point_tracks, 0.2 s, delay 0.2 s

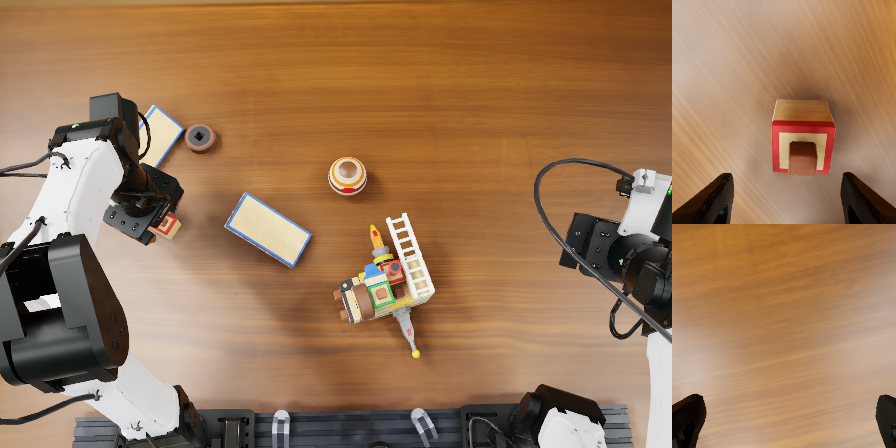R 348 21 736, 11 -19 97, 97 22 -7, 85. L -276 -3 889, 1 36 93, 48 -82 31, 53. Camera 903, 0 -31 -95
0: (643.6, 264.3, 0.619)
1: (564.5, 231.1, 0.740)
2: (646.4, 249.2, 0.733)
10: (132.6, 190.5, 0.777)
11: (172.5, 203.4, 0.900)
12: (145.7, 241.7, 0.877)

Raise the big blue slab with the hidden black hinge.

0: (643.6, 264.4, 0.619)
1: (564.3, 231.2, 0.740)
2: (646.7, 249.4, 0.733)
10: (125.6, 180.7, 0.753)
11: (167.3, 190.5, 0.877)
12: (139.8, 230.6, 0.857)
